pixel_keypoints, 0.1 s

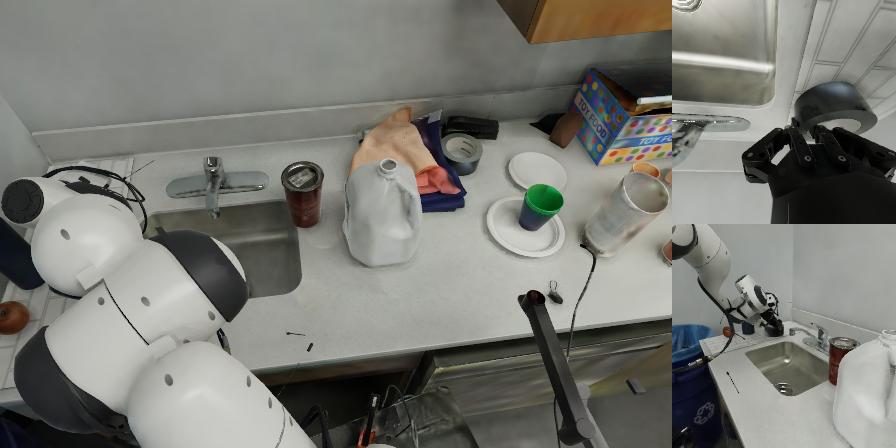R -527 -28 993, -14 1 99, -97 21 -14, 26. Camera 824, 0 -59 -80

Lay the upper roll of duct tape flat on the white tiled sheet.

R251478500280480499268483501
